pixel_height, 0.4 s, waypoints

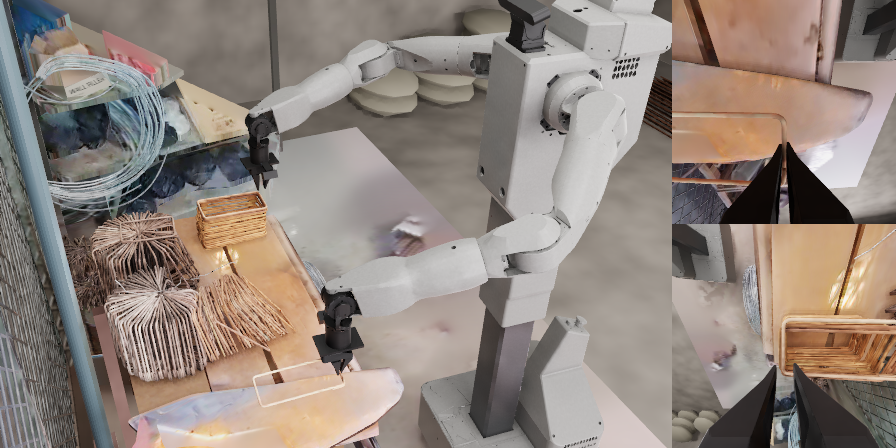R -229 1158 1900, -1 100 0, -92 -1 -40, 20. L 6 1225 1196, 1 100 0, 95 -1 30, 5. Base. Camera 1333, 0 56 83, 100 0 0

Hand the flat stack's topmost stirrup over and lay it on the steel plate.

R262189163500500500501 L337380074500500500495 B500500500
